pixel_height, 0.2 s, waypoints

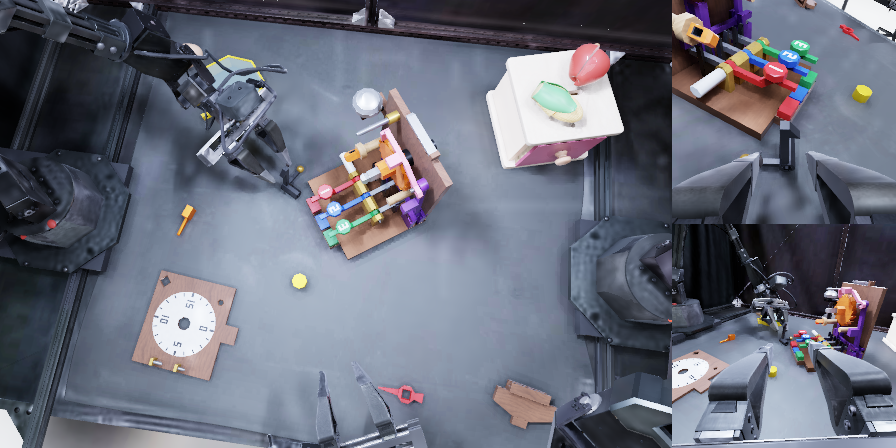R -3 566 -60, -30 -12 95, 95 -9 29, 35. L -107 672 253, 65 50 -57, -59 -15 -80, 33. Camera 718, -1 97 23, 100 1 0

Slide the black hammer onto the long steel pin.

R340375152500500500499 L281172043500500500499
